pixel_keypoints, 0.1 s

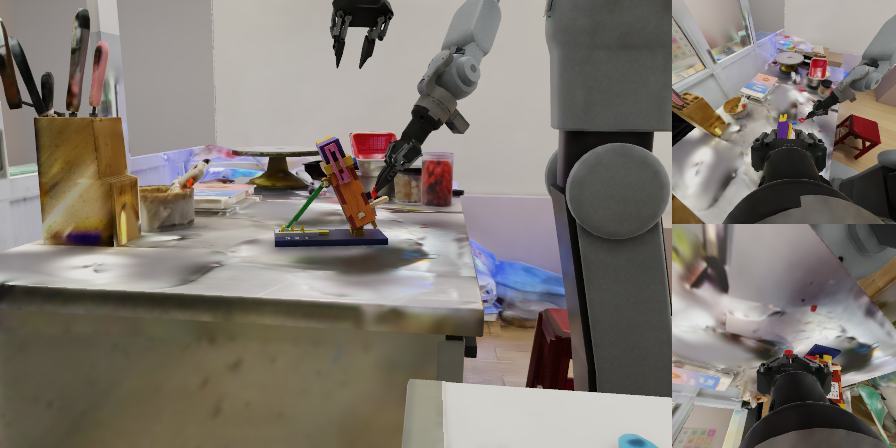R 87 -73 1311, -56 82 -12, 41 16 -90, 5. L 22 -268 1043, -18 57 80, 97 -5 25, 38. Camera 236, 0 -98 -18

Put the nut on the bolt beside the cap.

R572347514542416506548417512 L529166500532260501496259499
